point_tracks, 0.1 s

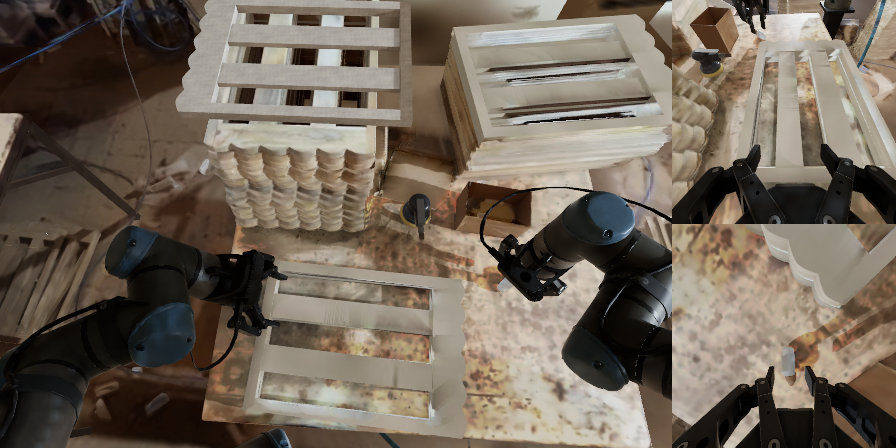R 380 112 812, 2 40 92, -63 -71 32, 50. L -109 152 751, 60 38 71, -11 91 -40, 87. Camera 829, -2 -41 -91
0: (541.5, 258.5, 0.702)
1: (527.6, 288.9, 0.800)
2: (502.1, 264.3, 0.823)
10: (232.8, 285.0, 0.667)
11: (276.1, 329.0, 0.730)
12: (285.1, 275.0, 0.773)

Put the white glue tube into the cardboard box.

0: (540.0, 259.9, 0.706)
1: (526.6, 290.0, 0.805)
2: (501.2, 265.4, 0.827)
